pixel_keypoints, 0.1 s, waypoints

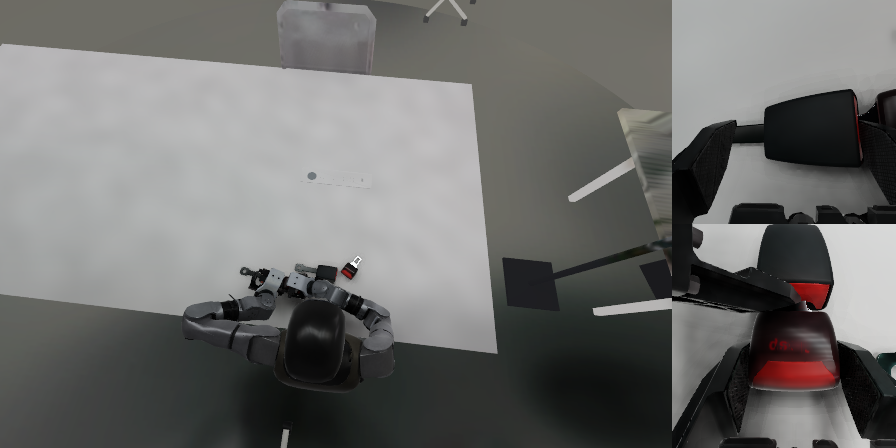R -167 217 1044, -79 0 62, 28 -89 36, 50. L -234 186 1024, -12 -37 92, 86 43 28, 80. Camera 1066, 1 -38 -93

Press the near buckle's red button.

R480596499455596506457584492 L431608502444583500421569499
